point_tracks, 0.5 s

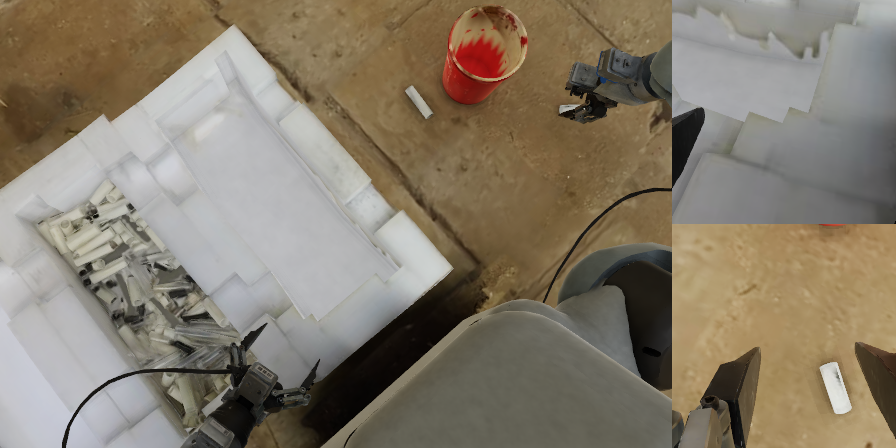R 447 -238 1259, -27 -1 96, 26 -96 6, 53. L -68 188 1039, 49 -59 64, 83 53 -14, 101. Camera 1331, 0 -22 -98
0: (607.6, 90.2, 1.144)
1: (561.6, 119.7, 1.257)
2: (570.6, 83.7, 1.261)
10: (250.7, 398.7, 0.962)
11: (324.8, 362.6, 1.031)
12: (262.3, 320.3, 1.047)

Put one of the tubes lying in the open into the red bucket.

0: (609.2, 90.5, 1.177)
1: (569.8, 120.6, 1.293)
2: (577.1, 85.8, 1.297)
10: (281.9, 378.4, 0.985)
11: (356.0, 351.3, 1.050)
12: (299.0, 303.4, 1.068)
